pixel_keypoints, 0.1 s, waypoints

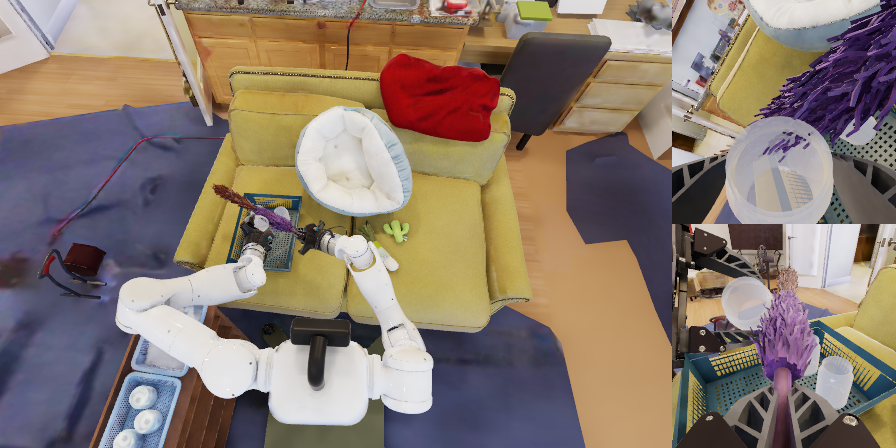R -154 34 1359, -80 -23 56, 51 -75 42, 5. L -289 -4 1364, -2 -61 79, 56 65 51, 64. Camera 1403, 0 -49 -87

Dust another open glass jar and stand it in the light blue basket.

R478520504453511505455507502 L419529500428504492421492508
